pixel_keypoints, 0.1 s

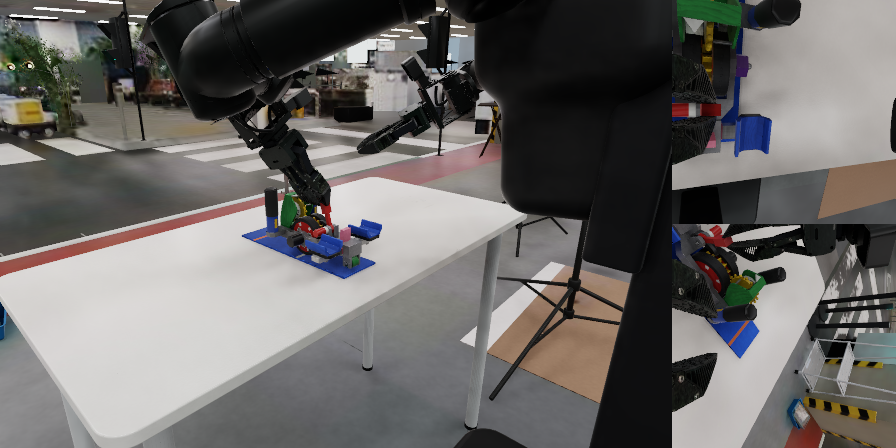R 60 -173 1059, -86 49 14, -4 -34 94, 36. L -28 -44 937, 54 72 44, 69 -7 -72, 12. Camera 403, 0 -94 -34

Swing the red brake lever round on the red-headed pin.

R570352500526394497524387503 L448405517487468512481471503
